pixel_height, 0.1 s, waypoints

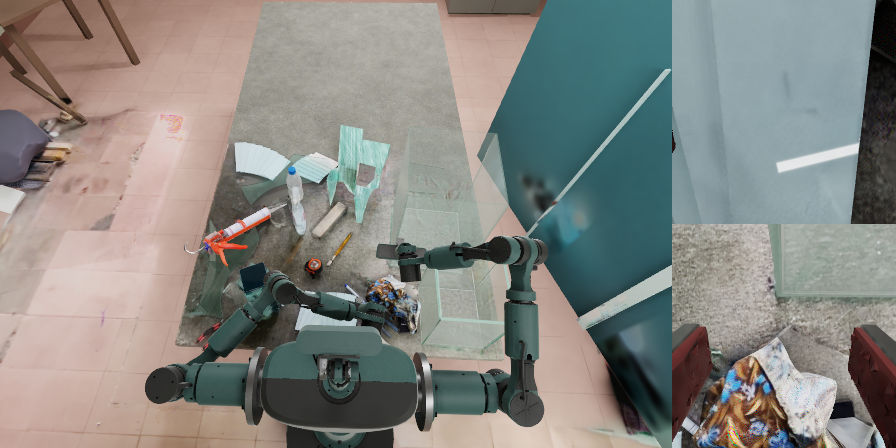R 200 1152 591, 5 91 40, 99 0 -12, 46. L 39 1297 428, -23 94 25, 95 28 -15, 79. Camera 1357, -1 85 53, 100 1 0

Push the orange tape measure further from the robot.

R397256205500500499501 L352312078499500500501
